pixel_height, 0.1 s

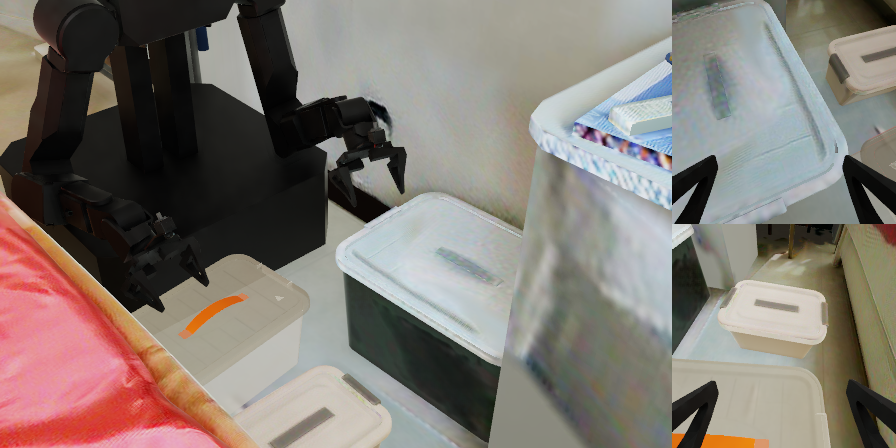R -270 956 1117, 65 47 -59, -64 -8 -77, 100. L 81 905 1350, 31 67 -68, -92 2 -40, 99. Camera 1263, 0 59 81, 100 0 0

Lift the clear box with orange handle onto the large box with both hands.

R176296299508500498499 L366202352503499510500
